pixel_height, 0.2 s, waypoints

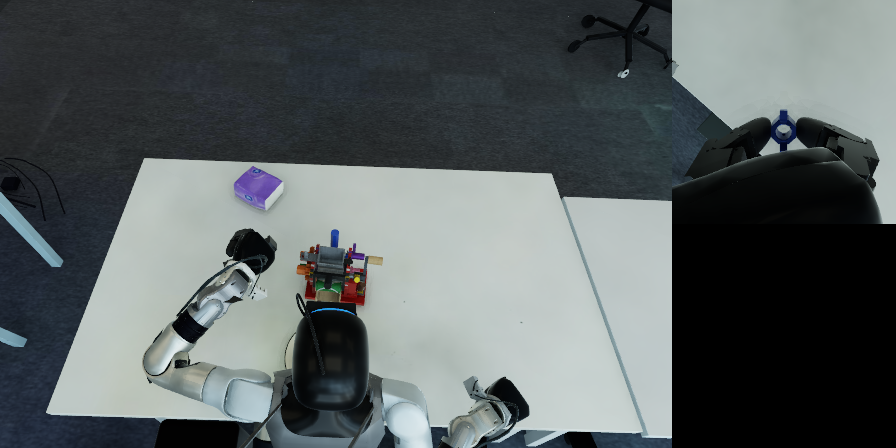R 375 1010 198, -13 98 12, 73 1 68, 20, tips -14 71 128, -14 99 126, -50 43 60. L -181 831 473, -44 76 47, 73 0 68, 53, tips 11 50 126, 12 112 133, 45 40 55. Camera 1053, 2 83 56, 100 -3 0

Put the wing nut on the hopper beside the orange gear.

R489398068501500500480m500500500 L247255222500500500507i500500500m500500500
